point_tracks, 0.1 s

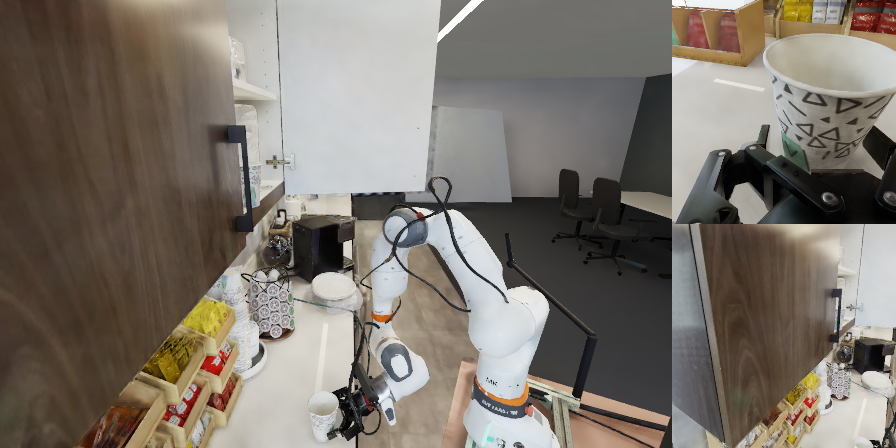R -37 586 956, -90 42 -15, -28 -28 92, 88. Camera 879, 0 -96 -29
0: (359.8, 403.4, 0.974)
1: (328.3, 440.3, 0.907)
2: (319.2, 409.2, 1.006)

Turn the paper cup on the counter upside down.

0: (359.8, 403.4, 0.974)
1: (327.7, 437.9, 0.914)
2: (319.8, 411.1, 0.999)
